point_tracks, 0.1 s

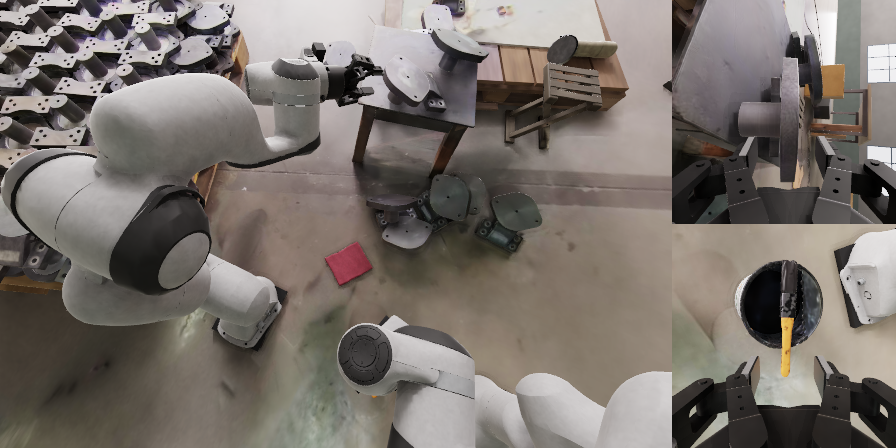R 110 332 604, 23 52 82, 69 50 -52, 47. L 97 -376 715, 87 -25 43, 31 -41 -86, 50. Camera 960, 0 -34 -94
0: (380.3, 368.1, 0.506)
1: (374.0, 361.5, 0.622)
2: (397.6, 385.0, 0.587)
10: (333.3, 82.7, 0.664)
11: (378.8, 69.6, 0.685)
12: (367.5, 92.5, 0.745)

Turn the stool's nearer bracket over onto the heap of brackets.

0: (380.4, 368.1, 0.506)
1: (374.1, 361.4, 0.622)
2: (397.6, 384.9, 0.587)
10: (335.8, 79.7, 0.669)
11: (380.8, 66.6, 0.691)
12: (369.3, 89.2, 0.751)
